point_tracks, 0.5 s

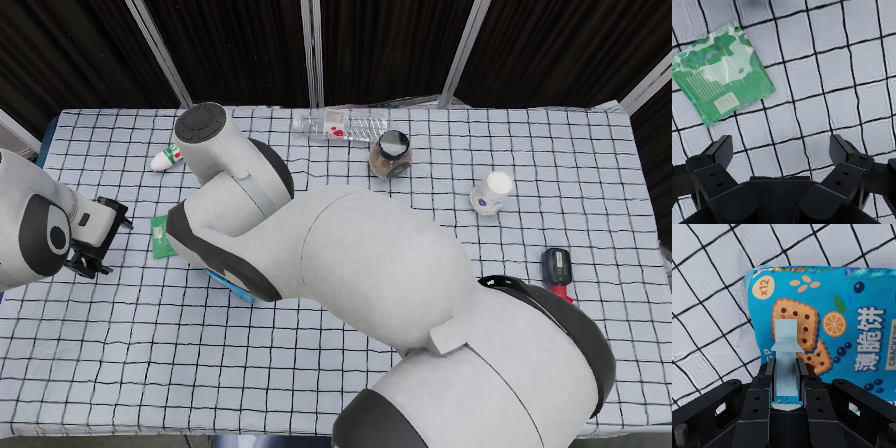R -173 -14 843, 0 35 94, -51 80 -30, 18. L -431 47 831, 7 36 93, -27 90 -33, 85. Camera 858, -1 -35 -94
0: (236.5, 191.3, 0.731)
1: (255.3, 209.4, 0.849)
2: (244.5, 224.3, 0.837)
10: (79.2, 226.2, 0.719)
11: (105.6, 272.9, 0.813)
12: (129.4, 223.9, 0.848)

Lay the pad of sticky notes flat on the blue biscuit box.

0: (236.3, 190.8, 0.731)
1: (253.3, 212.1, 0.846)
2: (247.6, 220.1, 0.840)
10: (79.3, 226.3, 0.719)
11: (105.7, 272.9, 0.814)
12: (129.4, 223.9, 0.848)
